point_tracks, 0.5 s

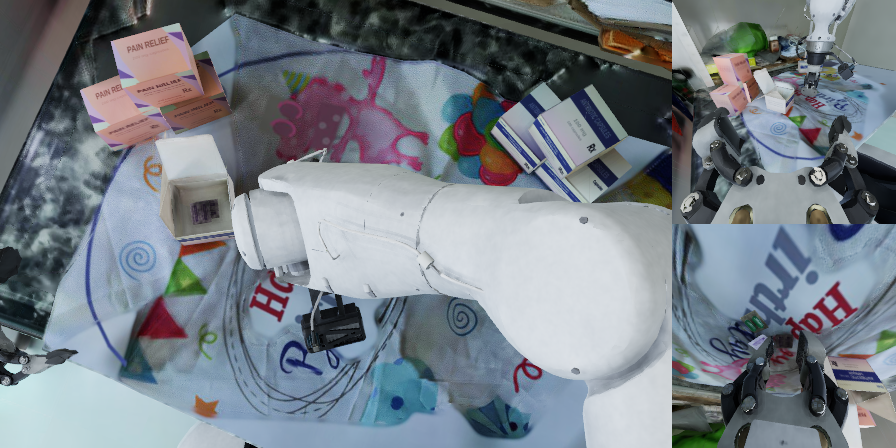R -41 42 915, 0 19 98, -97 24 -5, 34. L -319 82 797, 82 -56 5, 56 81 -16, 120. Camera 921, 0 -20 -98
0: (298.5, 241.0, 0.797)
1: (324.0, 252.0, 0.916)
2: (283.0, 262.4, 0.914)
10: (-45.8, 360.5, 0.790)
11: (78.9, 351.4, 0.785)
12: (15.7, 246.5, 0.808)

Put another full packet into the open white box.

0: (298.5, 241.1, 0.800)
1: (310.9, 255.5, 0.918)
2: (295.6, 259.4, 0.917)
10: (-45.6, 360.6, 0.790)
11: (79.1, 351.5, 0.785)
12: (15.9, 246.6, 0.808)
